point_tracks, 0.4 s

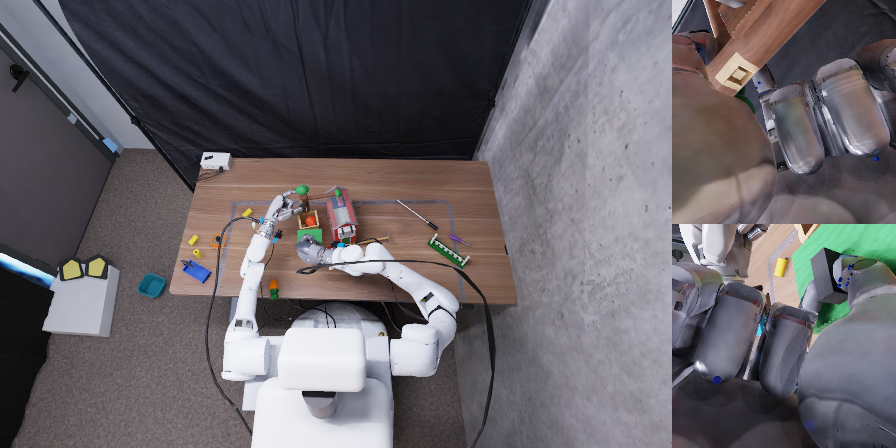R -102 68 1366, -6 -55 83, 100 -1 6, 12, tips -52 -152 231, -51 -171 231, -28 -145 135, -6 -146 132, 13 -153 122. L -129 -95 1400, 97 -14 20, -22 -84 50, 30, tips -70 147 217, -71 188 219, -37 152 123, -16 154 122, 3 162 113. Camera 1455, -2 -46 -89
0: (309.6, 261.1, 1.266)
1: (305.6, 241.5, 1.365)
2: (313.7, 241.3, 1.367)
3: (-0.052, -0.152, 0.231)
4: (-0.051, -0.171, 0.231)
5: (-0.028, -0.145, 0.135)
6: (-0.006, -0.146, 0.132)
7: (0.013, -0.153, 0.122)
10: (273.3, 204.0, 1.376)
11: (302.6, 195.2, 1.412)
12: (304.8, 205.4, 1.387)
13: (-0.070, 0.147, 0.217)
14: (-0.071, 0.188, 0.219)
15: (-0.037, 0.152, 0.123)
16: (-0.016, 0.154, 0.122)
17: (0.003, 0.162, 0.113)

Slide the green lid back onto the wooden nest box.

0: (308.2, 258.6, 1.271)
1: (306.0, 239.0, 1.370)
2: (311.2, 238.9, 1.371)
10: (272.6, 203.7, 1.376)
11: (302.5, 197.8, 1.406)
12: (303.4, 201.8, 1.396)
16: (-0.016, 0.154, 0.121)
